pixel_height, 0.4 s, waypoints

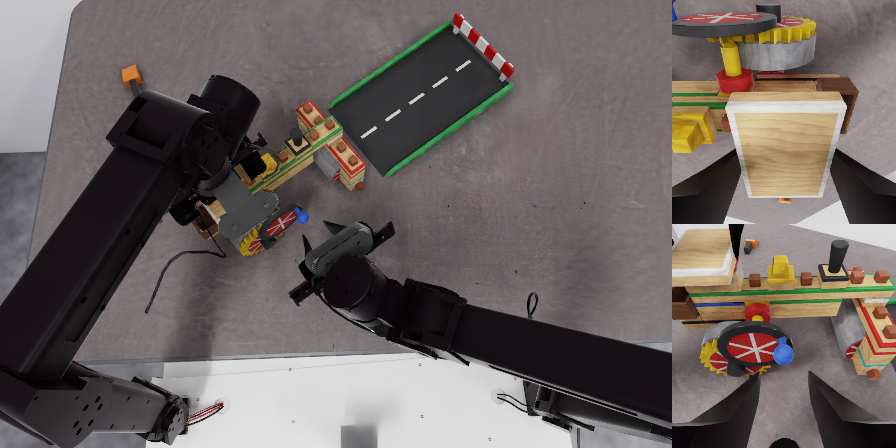R -27 623 177, -50 52 69, 81 0 59, 36. L -175 589 241, -16 97 20, -79 0 -62, 63. Camera 765, 0 95 30, 100 0 0

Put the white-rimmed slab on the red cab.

R318235142500500500499 L218186175500500499525
